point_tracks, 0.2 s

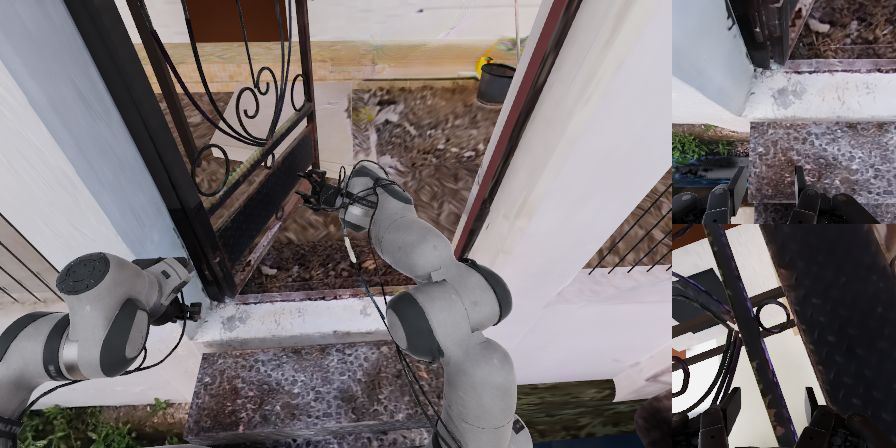R -127 -139 1053, -83 -37 43, -16 88 44, 61. L -368 229 752, -2 45 89, 100 -4 4, 47. Camera 1122, 0 -70 -71
0: (327.5, 194.9, 1.001)
1: (300.2, 172.1, 1.035)
2: (297.6, 194.3, 1.070)
10: (161.0, 307.5, 0.645)
11: (198.9, 317.1, 0.753)
12: (170.8, 318.6, 0.750)

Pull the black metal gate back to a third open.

0: (303.7, 190.3, 0.987)
1: (270.9, 170.1, 0.998)
2: (273.5, 190.7, 1.050)
10: (161.0, 307.6, 0.645)
11: (198.8, 317.1, 0.754)
12: (170.9, 318.6, 0.751)
